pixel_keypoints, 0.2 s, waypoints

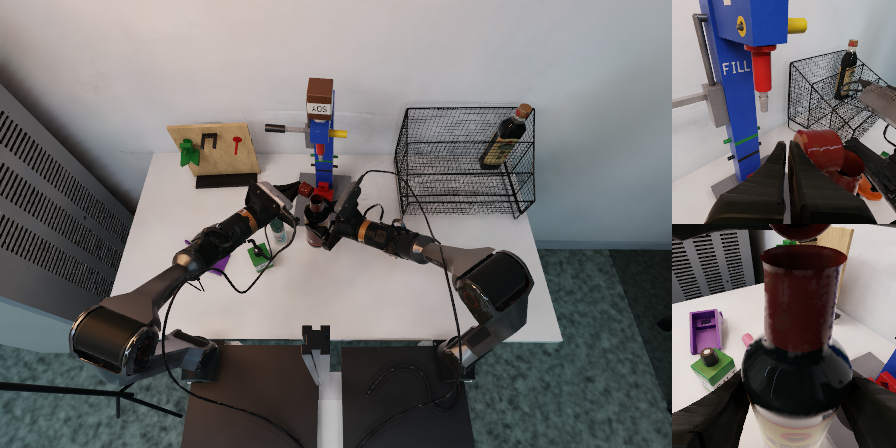R -46 -19 894, -81 -25 53, 49 -78 39, 62. L -88 -83 820, 67 -54 50, 72 63 -29, 0. Camera 965, 2 -46 -89

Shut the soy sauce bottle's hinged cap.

R522508502475505506489474500 L425485473470447474464439474
